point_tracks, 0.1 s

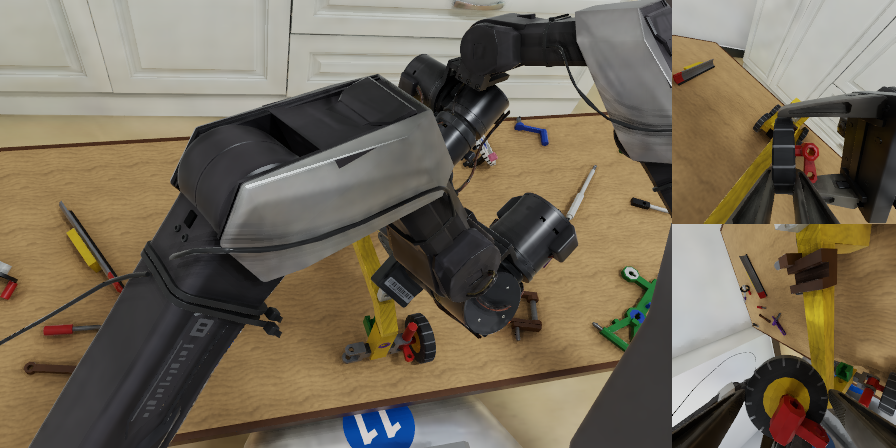R 55 -11 646, -66 75 -1, 55 49 67, 76. L 66 11 635, -35 -30 89, 67 -74 1, 16. Camera 992, 12 -57 -81
0: (449.0, 139.4, 0.646)
1: (361.3, 193.4, 0.613)
2: (401.4, 234.2, 0.678)
10: (446.5, 272.0, 0.528)
11: (402.7, 222.1, 0.635)
12: (382.2, 244.8, 0.635)

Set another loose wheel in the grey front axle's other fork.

0: (455.2, 131.2, 0.650)
1: (368.0, 183.8, 0.616)
2: (407.2, 225.7, 0.682)
10: (446.4, 272.0, 0.528)
11: (398.2, 227.1, 0.635)
12: (386.8, 239.8, 0.635)
